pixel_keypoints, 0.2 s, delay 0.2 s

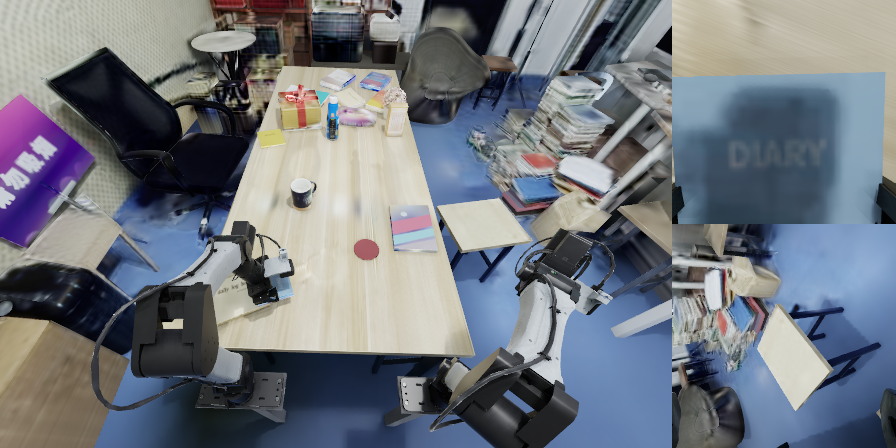R 532 121 672, 68 9 72, -44 84 31, 98. L -188 183 802, 29 53 80, 35 72 -60, 81. Camera 802, 3 -64 -77

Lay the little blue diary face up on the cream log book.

R708576500732542498697602502 L390573485417609507413582474
